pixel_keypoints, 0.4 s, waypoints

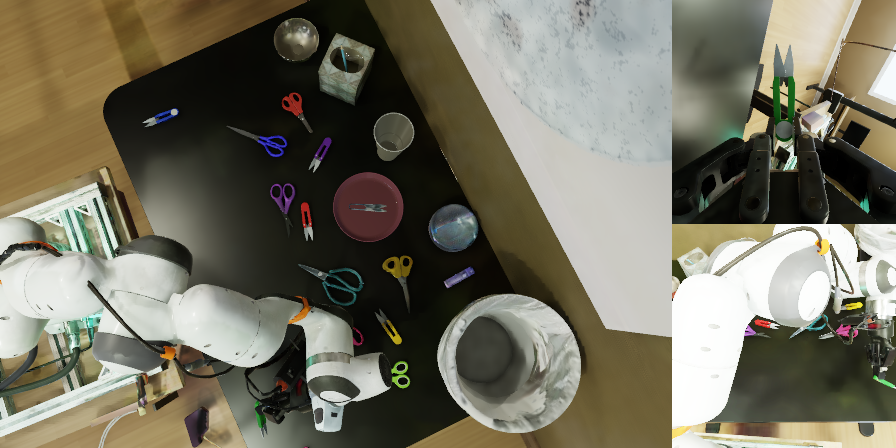R -169 426 1240, -79 38 49, -35 37 -86, 20. Camera 1414, -1 -13 -99

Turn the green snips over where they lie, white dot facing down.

R469751530425767499426781518
